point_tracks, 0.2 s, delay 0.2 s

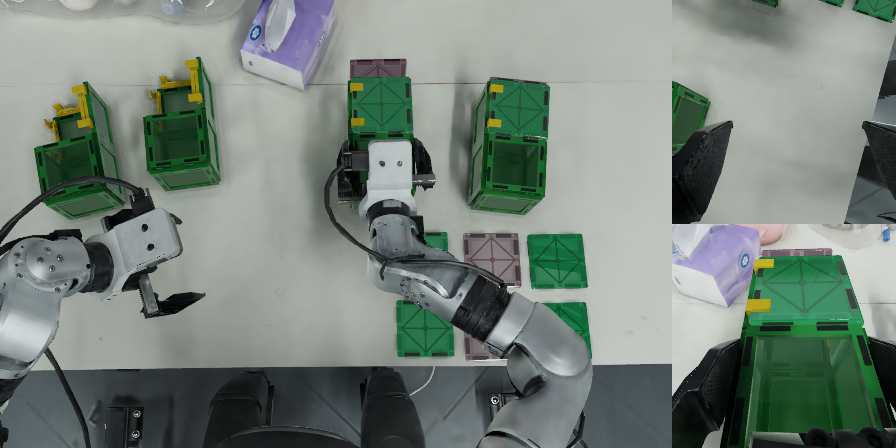R 57 -97 813, -3 -78 63, 100 -3 0, 81. L -168 39 720, 60 -3 80, 35 91 -23, 85. Camera 860, 0 -24 -97
0: (388.9, 220.7, 0.738)
1: (341.0, 148.0, 0.813)
2: (421.8, 145.3, 0.813)
10: (86.7, 268.1, 0.624)
11: (198.7, 303.1, 0.708)
12: (170.9, 216.3, 0.732)

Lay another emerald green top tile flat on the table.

0: (404.3, 235.6, 0.712)
1: (340.3, 170.0, 0.785)
2: (408.4, 151.9, 0.789)
10: (86.7, 268.2, 0.624)
11: (198.9, 303.6, 0.708)
12: (170.9, 216.0, 0.732)
